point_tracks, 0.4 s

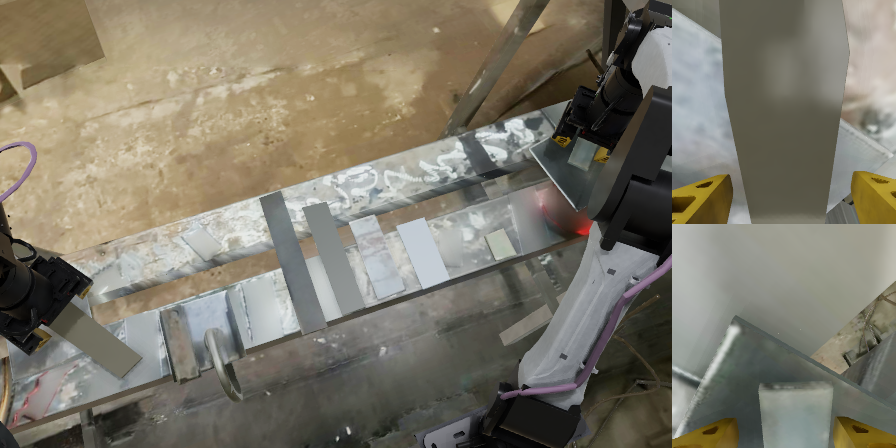R 375 -117 899, 0 37 93, 89 43 -17, 46. L -372 120 799, 0 37 93, 55 -78 31, 60. Camera 804, 0 -38 -92
0: (618.3, 102.7, 0.787)
1: (562.3, 138.1, 0.905)
2: (604.2, 156.0, 0.893)
10: (15.6, 289.3, 0.687)
11: (80.3, 289.1, 0.811)
12: (39.2, 338.2, 0.786)

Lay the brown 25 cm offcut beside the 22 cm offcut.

0: (618.3, 102.7, 0.787)
1: (562.7, 138.3, 0.904)
2: (603.9, 155.8, 0.893)
10: (16.6, 290.1, 0.689)
11: (81.0, 289.7, 0.813)
12: (40.0, 338.7, 0.788)
